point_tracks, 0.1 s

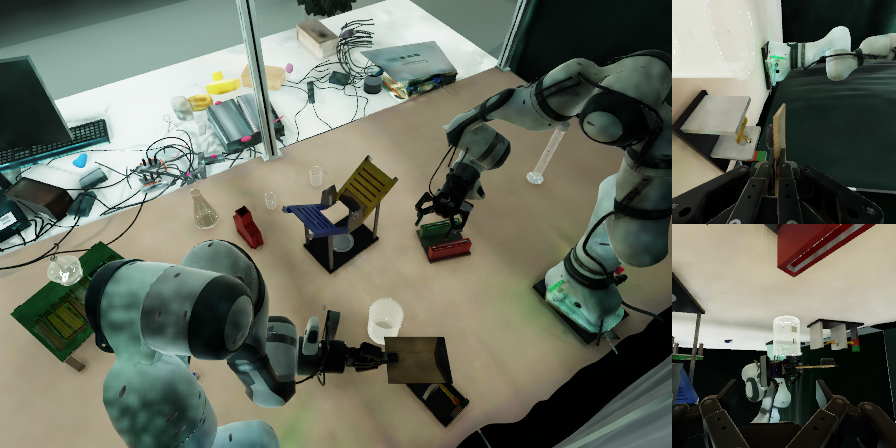R 271 25 1209, -53 83 -19, 83 45 -34, 88. L 134 320 1000, 100 6 6, 9 -62 -78, 6. Camera 1154, 0 -60 -80
0: (449.9, 198.7, 1.233)
1: (413.5, 224.3, 1.228)
2: (447.3, 241.3, 1.191)
10: (342.3, 356.5, 0.992)
11: (393.4, 356.5, 0.990)
12: (391.4, 360.5, 1.010)

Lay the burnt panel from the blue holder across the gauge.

0: (450.0, 198.6, 1.232)
1: (413.6, 224.3, 1.227)
2: (447.5, 241.3, 1.190)
10: (345.0, 356.3, 1.005)
11: (395.4, 355.8, 1.002)
12: (394.0, 358.7, 1.018)
